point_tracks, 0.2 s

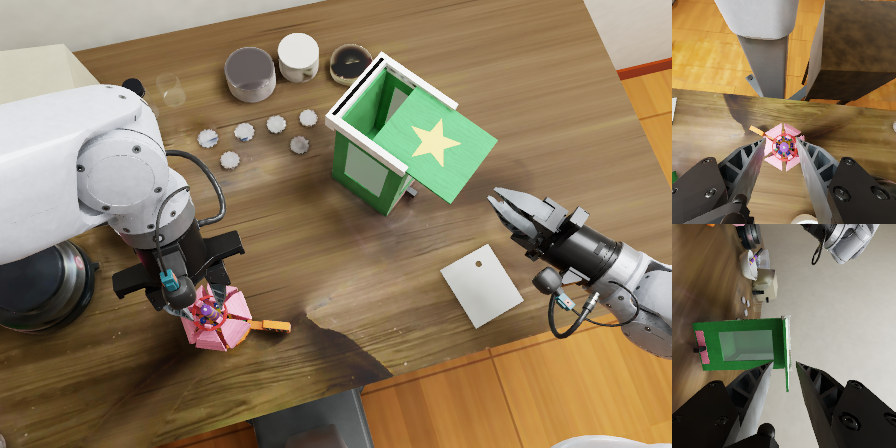R 215 -34 712, -79 -59 17, 5 -34 -94, 25. L -162 99 658, 14 67 73, -93 35 -14, 35. Camera 870, 4 -28 -96
0: (577.7, 252.1, 0.692)
1: (493.3, 204.4, 0.733)
2: (504.7, 191.3, 0.691)
10: (166.9, 241.9, 0.570)
11: (181.5, 313.5, 0.654)
12: (224.6, 296.9, 0.662)

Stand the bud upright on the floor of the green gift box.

0: (577.3, 247.6, 0.694)
1: (493.9, 199.0, 0.733)
2: (505.1, 186.8, 0.691)
10: (166.9, 242.1, 0.570)
11: (181.6, 313.5, 0.654)
12: (224.5, 297.0, 0.662)
